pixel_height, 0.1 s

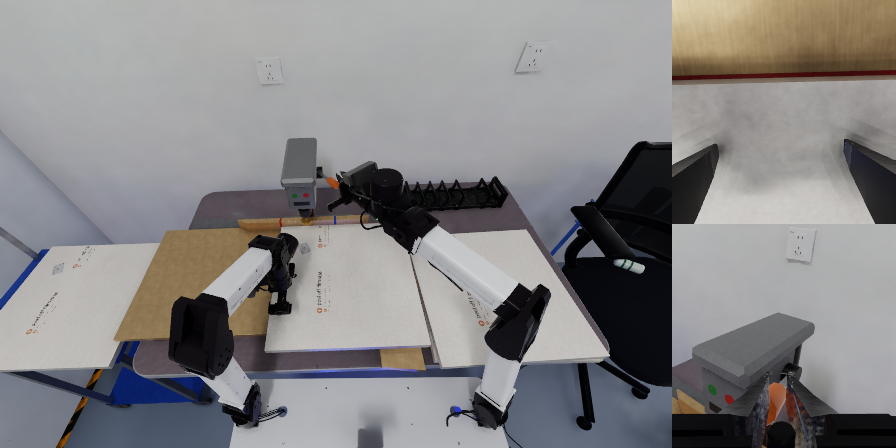R 0 452 566, -55 9 83, 83 -9 55, 11. L -169 771 398, -1 100 0, -3 0 100, 87. Camera 863, -2 75 67, 100 3 0

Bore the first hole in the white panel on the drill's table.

R332166423507510513499 L287299080498500500501
